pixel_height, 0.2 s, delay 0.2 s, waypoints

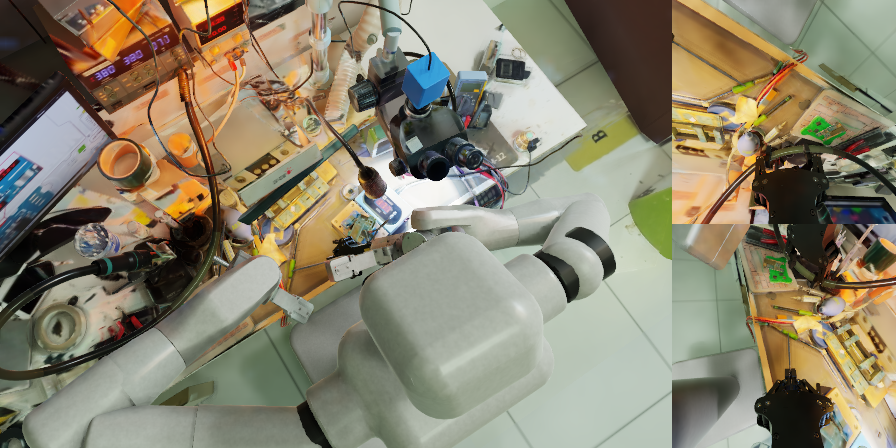R -6 1087 198, -70 72 0, -28 -27 92, 4. L -215 1039 160, -30 94 16, -47 0 -88, 60. Camera 1131, 0 97 25, 100 0 0

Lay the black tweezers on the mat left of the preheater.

R334260042501500499496 L233274092500499500501
